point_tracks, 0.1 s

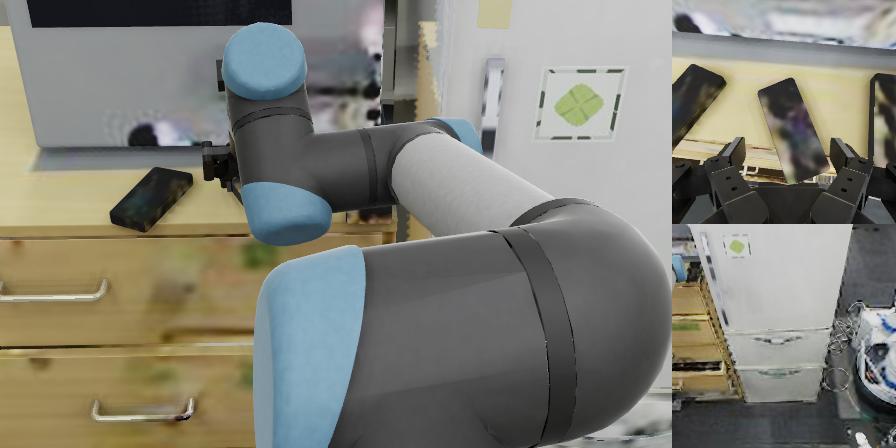R -86 -54 1113, -7 33 94, 99 -8 10, 75. Camera 737, 0 -81 -59
0: (264.2, 137.4, 1.000)
1: (224.3, 181.9, 1.109)
2: (303.7, 176.2, 1.118)

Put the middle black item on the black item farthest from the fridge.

0: (283.7, 136.4, 1.032)
1: (230.6, 187.2, 1.127)
2: (304.0, 171.0, 1.156)
